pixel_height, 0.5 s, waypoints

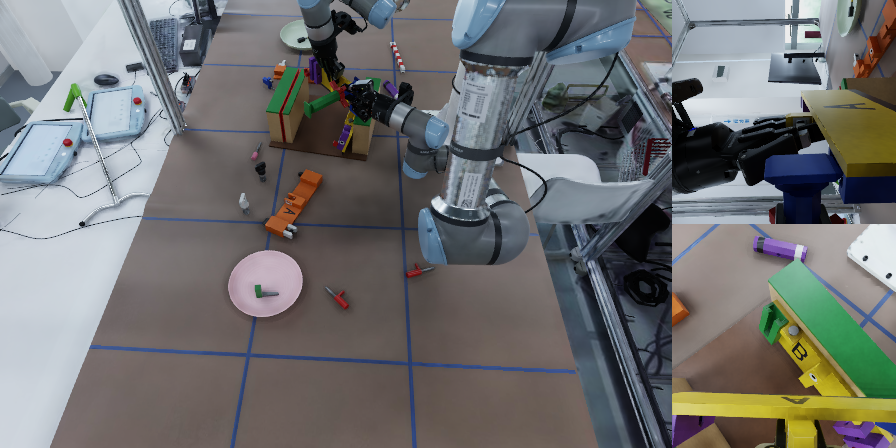R -11 800 1128, 20 97 16, 61 0 -79, 21. L 26 768 1023, -79 1 61, 0 100 -1, 26. Camera 1026, 0 82 58, 100 0 0

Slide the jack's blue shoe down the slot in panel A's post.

R333079226500500500479 L345093252499500501475
